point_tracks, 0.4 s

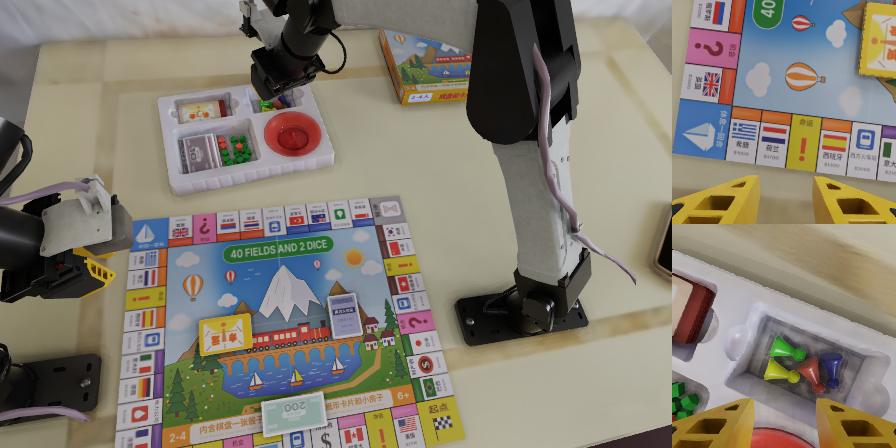R -106 -237 655, -42 17 89, 74 -50 44, 30. L -281 47 455, 34 32 88, 28 86 -42, 25. Camera 558, 10 -45 -89
0: (297.4, 47.2, 0.548)
1: (262.9, 92.6, 0.644)
2: (286.4, 82.7, 0.666)
10: (-11.2, 233.7, 0.349)
11: (104.0, 280.5, 0.446)
12: (103.1, 246.5, 0.465)

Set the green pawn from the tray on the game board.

0: (287.3, 51.2, 0.554)
1: (254.3, 94.8, 0.650)
2: (277.6, 85.2, 0.672)
10: (-14.3, 232.4, 0.346)
11: (106.2, 277.9, 0.441)
12: (106.3, 244.4, 0.459)
